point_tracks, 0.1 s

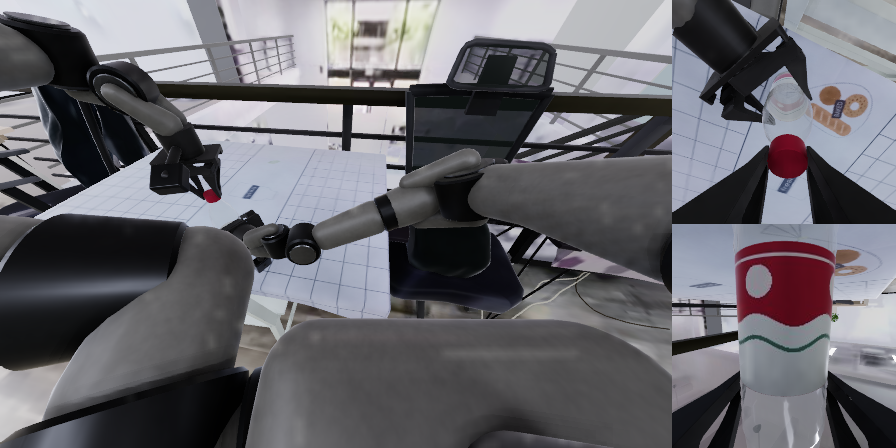R -273 7 484, -74 -24 63, -63 56 -53, 61. L -272 -67 408, -2 69 72, -97 15 -17, 29. Base. Camera 470, 0 -69 -73
0: (251.4, 240.3, 0.409)
1: (244.1, 218.0, 0.506)
2: (214.5, 235.9, 0.462)
10: (178.0, 136.1, 0.322)
11: (198.1, 194.5, 0.404)
12: (222.6, 191.6, 0.412)
base: (0.000, 0.000, 0.000)

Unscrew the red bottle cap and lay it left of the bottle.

0: (251.9, 240.9, 0.409)
1: (237.9, 222.8, 0.496)
2: (223.0, 232.0, 0.474)
10: (177.8, 136.2, 0.321)
11: (205.4, 193.7, 0.406)
12: (215.4, 192.6, 0.410)
